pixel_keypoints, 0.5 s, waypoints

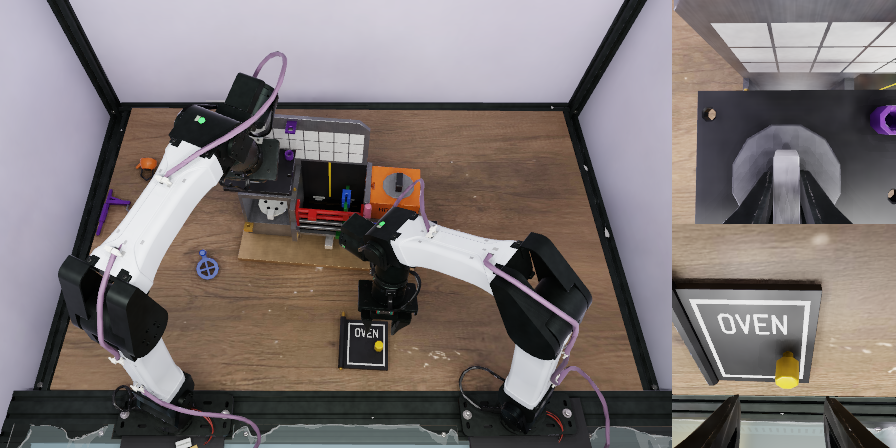R 82 191 949, -5 77 64, 100 7 0, 41. L -142 -102 899, 3 3 100, 100 7 -3, 12. Camera 979, 1 -51 -86

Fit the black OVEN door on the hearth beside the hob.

R549608516526672516560674514 L405396500426414500414412500
